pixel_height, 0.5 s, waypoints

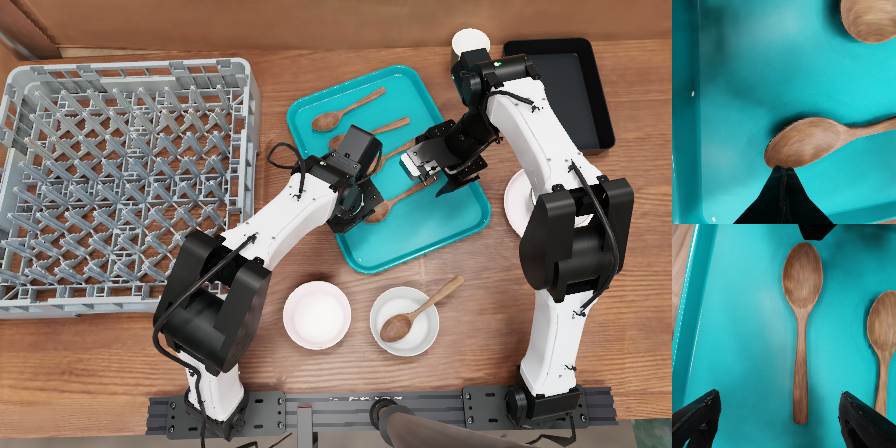R 143 781 365, -37 92 -15, -53 -8 84, 60. L 20 835 324, 26 95 18, 81 -31 49, 0. Camera 891, -3 94 34, 100 3 0

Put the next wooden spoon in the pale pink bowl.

R419178061499499507507
